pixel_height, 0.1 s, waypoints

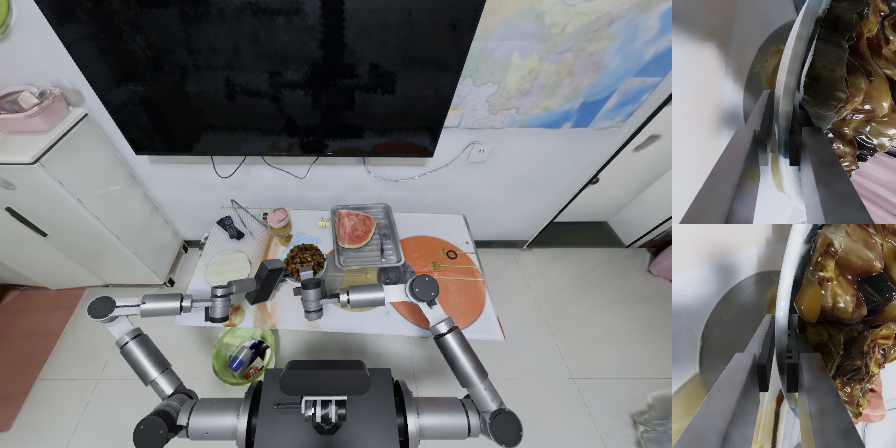R -108 944 479, -16 73 67, -17 -69 71, 7. L -171 951 502, 54 68 50, 47 -73 50, 8. Camera 1027, 0 78 63, 100 0 0

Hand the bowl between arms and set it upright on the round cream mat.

R308282081502500501512 L292277078500500500492
